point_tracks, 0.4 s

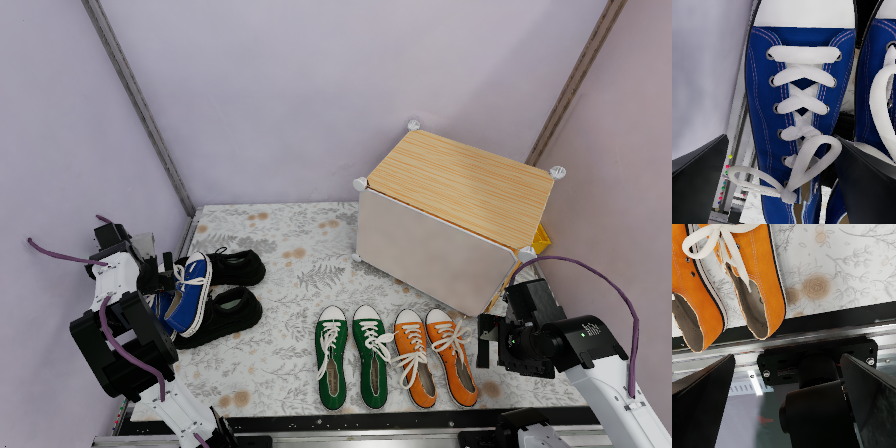R 344 293 705, 2 38 93, 99 15 -8, 86. L -479 182 885, -19 30 93, 95 -18 25, 83. Camera 894, 0 -66 -75
0: (529.5, 364.6, 0.594)
1: (474.5, 359.6, 0.710)
2: (526.4, 368.7, 0.701)
10: (137.4, 287.5, 0.772)
11: (174.8, 288.7, 0.898)
12: (131.9, 297.7, 0.871)

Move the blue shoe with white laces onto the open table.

0: (529.4, 364.5, 0.594)
1: (474.3, 359.7, 0.710)
2: (526.6, 368.8, 0.701)
10: (143.0, 291.5, 0.788)
11: (179.1, 293.5, 0.912)
12: (139.6, 302.0, 0.889)
